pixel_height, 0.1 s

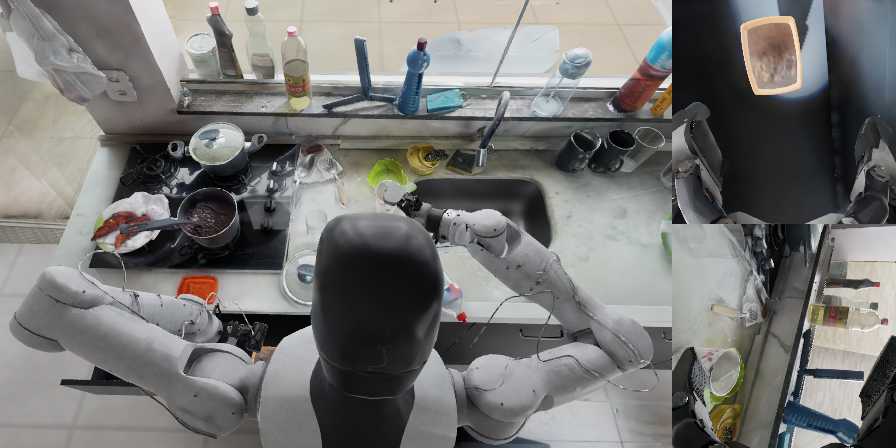R 122 856 537, -83 31 46, -23 -95 22, 119. L -262 1151 257, 39 92 -10, -17 -4 -99, 103. Camera 1103, -1 87 50, 100 1 0

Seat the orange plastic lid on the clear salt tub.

R387210247500500500501 L225339007503497501501
